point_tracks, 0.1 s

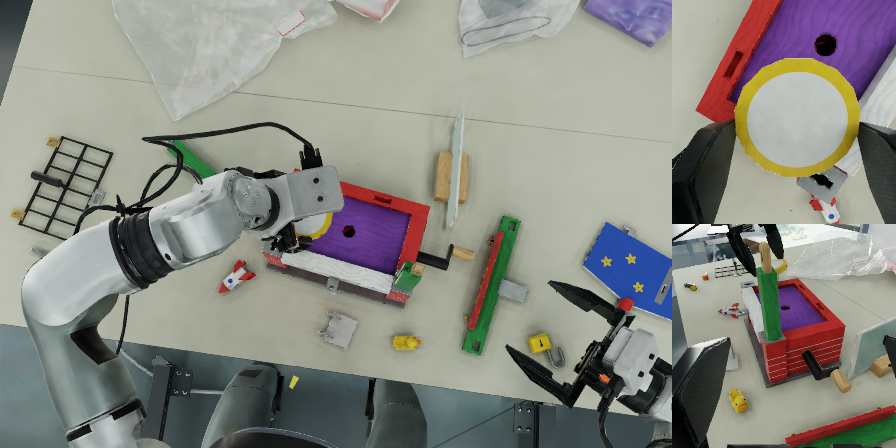R 218 104 639, -79 -54 28, 60 -78 20, 82. L -43 -11 725, 38 6 92, 23 96 -16, 62. Camera 837, 0 -24 -97
0: (640.5, 388.0, 0.605)
1: (511.6, 358.3, 0.629)
2: (561.4, 282.4, 0.649)
10: (251.3, 206.4, 0.614)
11: (308.2, 247.4, 0.718)
12: (293.8, 184.0, 0.731)

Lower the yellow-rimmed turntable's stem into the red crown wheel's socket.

0: (640.5, 387.9, 0.605)
1: (511.4, 358.4, 0.629)
2: (561.5, 282.1, 0.649)
10: (289.3, 184.3, 0.607)
11: (328.0, 221.4, 0.716)
12: (322.6, 189.4, 0.724)
